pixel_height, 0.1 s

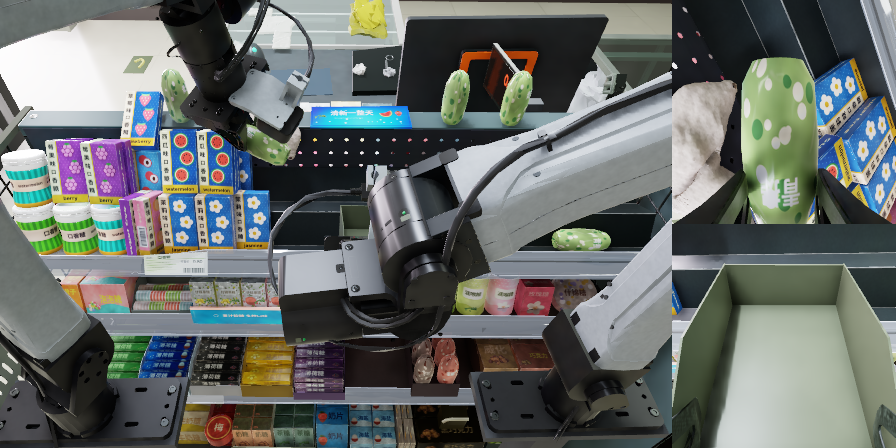R 53 416 344, -4 65 76, 100 3 2, 84. L -116 368 522, 14 95 27, -43 30 -85, 34. Camera 566, 0 72 69, 100 -1 0

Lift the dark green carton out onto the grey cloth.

R376222174504498496496 L241111232506511496495
